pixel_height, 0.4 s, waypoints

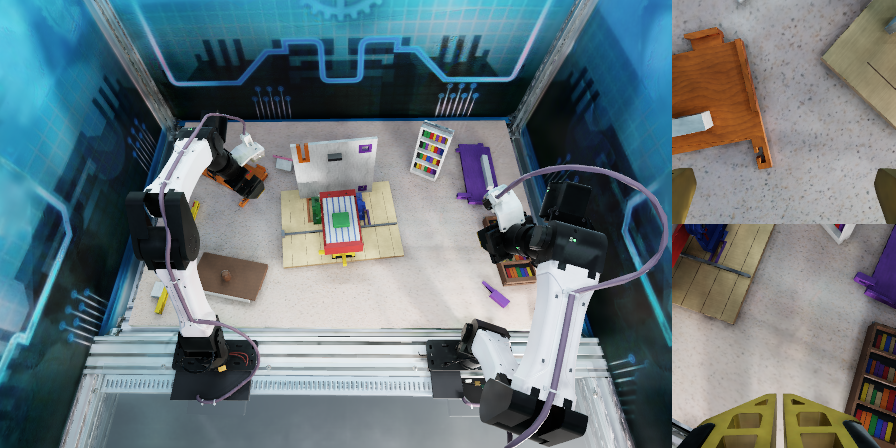R 296 685 351, -26 80 54, 90 -1 44, 0. L -268 828 593, 22 95 24, 74 0 -67, 92. Camera 942, -2 88 48, 100 2 0

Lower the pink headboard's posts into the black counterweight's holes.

R486235252497502499500 L251165102495453510501
